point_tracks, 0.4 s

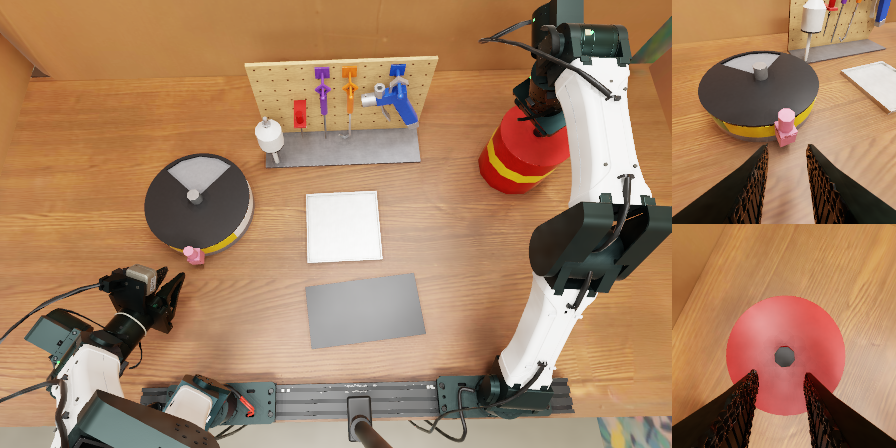R 381 -193 705, 42 11 90, 46 83 -31, 39. L -306 98 714, 31 -63 71, 94 29 -16, 33. Camera 801, -1 -34 -94
0: (549.8, 91.6, 0.597)
1: (534.3, 106.8, 0.714)
2: (554.4, 131.1, 0.696)
10: (125.6, 330.7, 0.629)
11: (183.3, 281.4, 0.710)
12: (158.4, 272.6, 0.718)

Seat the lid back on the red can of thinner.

done
